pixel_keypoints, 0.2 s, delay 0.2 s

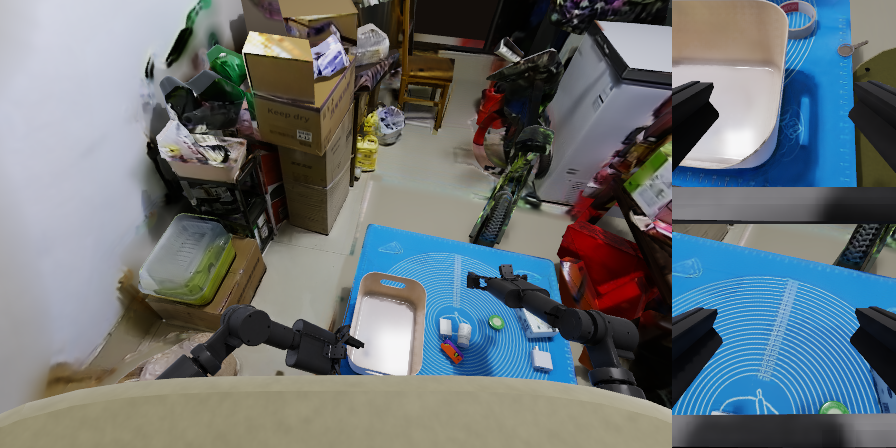R 422 144 902, 1 -10 99, 100 -1 -1, 78. L 59 344 775, 73 47 49, -13 80 -58, 78. Base. Camera 969, 0 -64 -77

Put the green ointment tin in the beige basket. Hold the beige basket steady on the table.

R671595500631576500666575500 L490688499525745490533681486 B500500500
